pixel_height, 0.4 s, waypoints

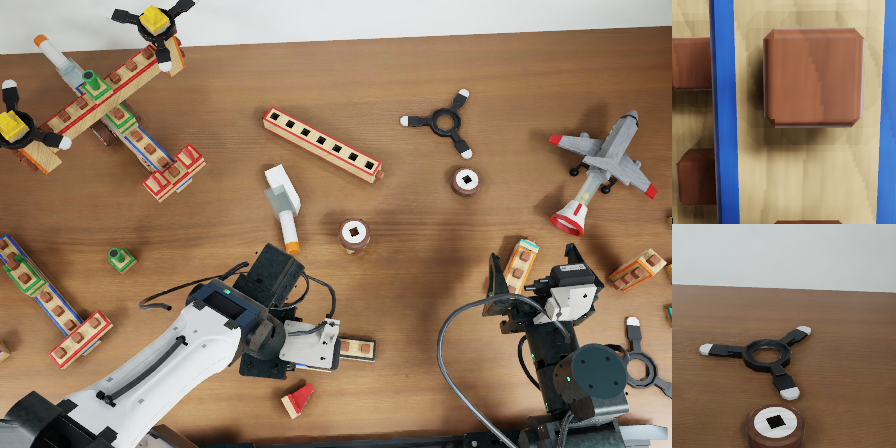R 253 706 226, -11 10 99, 99 0 11, 96. L -77 841 121, 24 97 -4, -11 -1 -99, 32. Camera 893, -1 93 36, 100 1 0

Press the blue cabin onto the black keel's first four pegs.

R531259187 L290336053500499501468
